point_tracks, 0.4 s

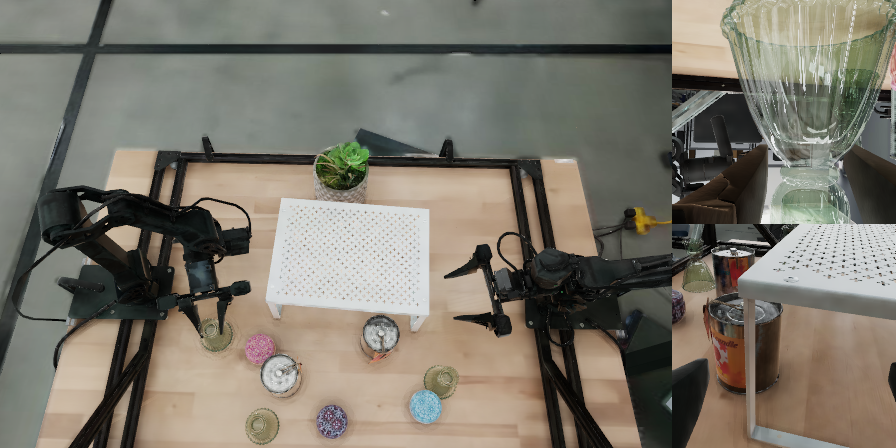R 240 147 936, -97 20 15, -13 -91 39, 80. L -258 220 957, 18 98 -4, 98 -17 12, 34. Camera 1041, 0 -43 -90
0: (515.8, 285.9, 0.918)
1: (460.7, 321.0, 0.917)
2: (449.4, 273.0, 0.955)
10: (201.5, 273.1, 0.961)
11: (224.4, 327.8, 0.960)
12: (198.1, 333.1, 0.953)

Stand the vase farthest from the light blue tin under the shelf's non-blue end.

0: (515.8, 286.0, 0.919)
1: (460.7, 321.1, 0.917)
2: (449.4, 273.0, 0.956)
10: (205.3, 253.6, 0.979)
11: (244.6, 294.8, 0.985)
12: (236.5, 301.3, 0.979)
